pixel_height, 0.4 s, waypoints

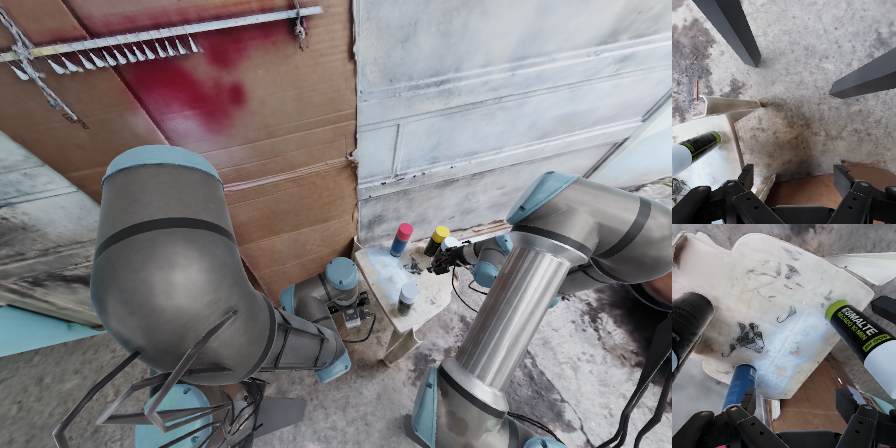R 339 1000 476, -56 81 19, -60 -23 -77, 87. L -23 859 246, 0 100 0, -97 0 -23, 88. Camera 1213, -6 82 57, 100 7 0

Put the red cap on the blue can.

R434250245496510491501 L346311354500499500500
